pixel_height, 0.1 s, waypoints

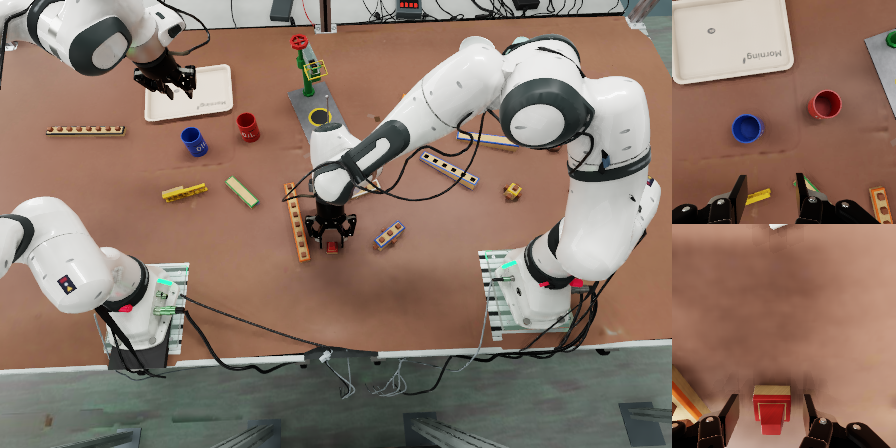R -21 1011 367, 1 87 -50, 100 0 2, 58. L -392 726 661, 0 98 19, 100 -1 4, 45. Camera 1030, -1 92 39, 100 1 0

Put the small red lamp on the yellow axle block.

R332244021500500500460 L180094302501501501499
